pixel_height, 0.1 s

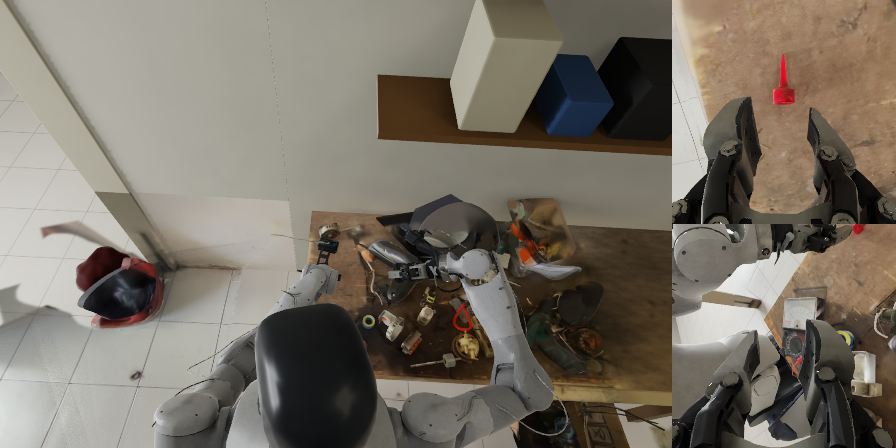R 200 1030 525, -85 52 13, 50 70 51, 31. L 10 1238 633, 12 84 52, 97 0 -23, 38. Camera 1294, 2 83 56, 100 -3 0

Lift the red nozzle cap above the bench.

R392274263500500500499 L329274048500500500499
